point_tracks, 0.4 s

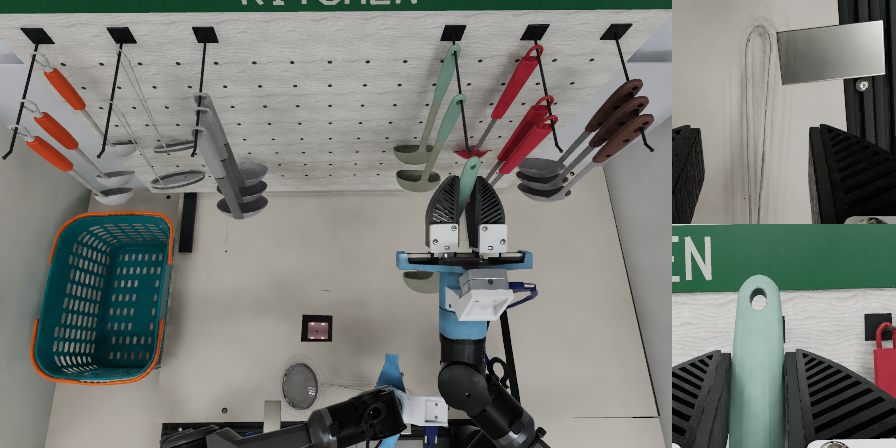R 160 -47 539, 0 -100 -9, 100 -1 3, 20. L 112 341 848, 20 29 93, -10 95 -28, 39. Camera 1021, 1 -32 -95
0: (463.2, 281.4, 0.549)
1: (449.3, 185.8, 0.538)
2: (481.0, 185.7, 0.539)
10: (387.8, 404.9, 0.736)
11: (392.5, 415.6, 0.840)
12: (394.5, 383.1, 0.856)

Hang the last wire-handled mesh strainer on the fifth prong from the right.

0: (463.1, 281.5, 0.549)
1: (457.1, 185.7, 0.537)
2: (473.2, 185.6, 0.537)
10: (395.2, 406.3, 0.742)
11: (397.8, 416.0, 0.847)
12: (400.6, 383.2, 0.862)
